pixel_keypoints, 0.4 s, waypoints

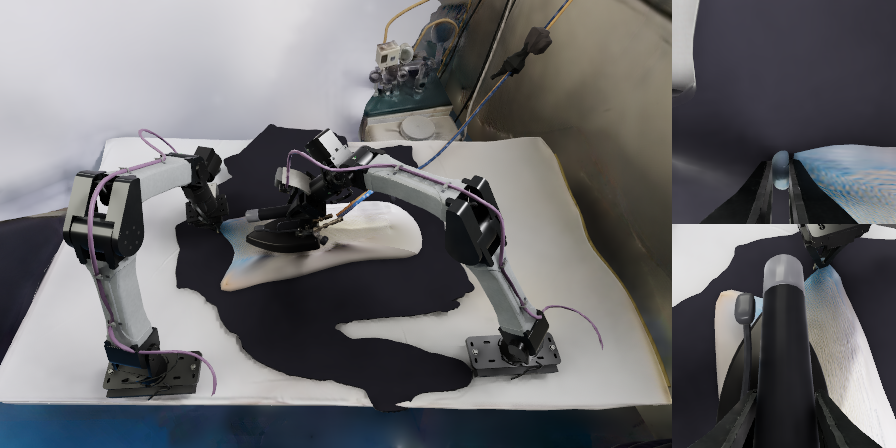R -110 -32 856, -74 45 51, -4 -78 63, 31. L -333 6 976, -1 54 84, 96 -23 15, 9. Camera 869, 1 -53 -85

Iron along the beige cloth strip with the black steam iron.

R486433492448468504448459480 L367465500384502499377504501
